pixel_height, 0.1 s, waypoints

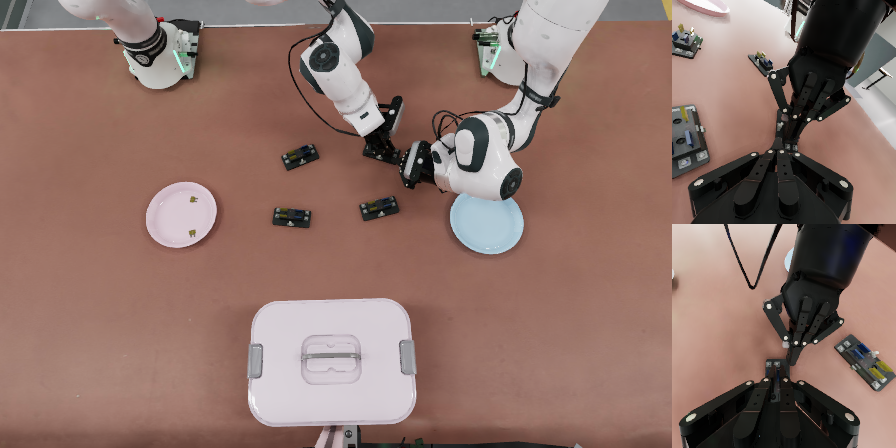R 119 991 578, 47 88 -9, -34 8 -94, 10. L 140 1001 546, -56 65 51, 30 -42 86, 0. Camera 1034, -2 94 35, 100 2 0

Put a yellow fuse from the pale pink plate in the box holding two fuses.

R388146055500501500499 L403154052500501498499
